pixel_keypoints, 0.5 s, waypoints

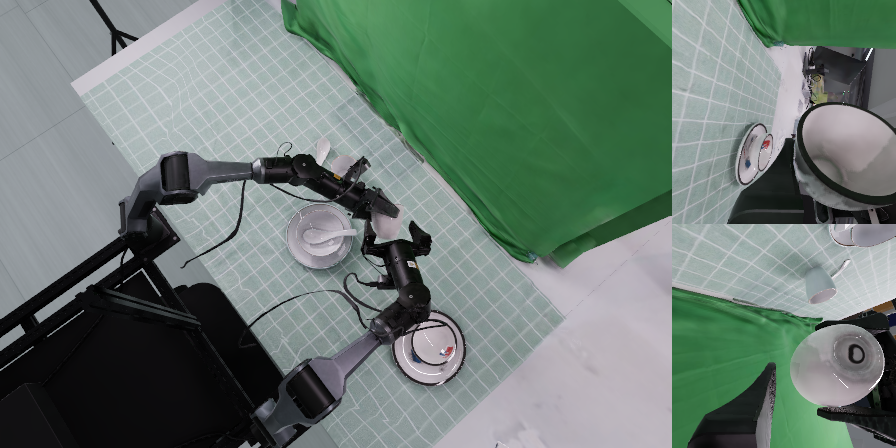R 121 7 1124, -15 -67 73, -97 -3 -23, 98. L 113 -21 1140, 87 45 18, 28 -16 -94, 75. Camera 1318, 0 -26 -97

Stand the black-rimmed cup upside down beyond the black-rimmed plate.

R565554511568498506537496515 L503448493553484509545488477
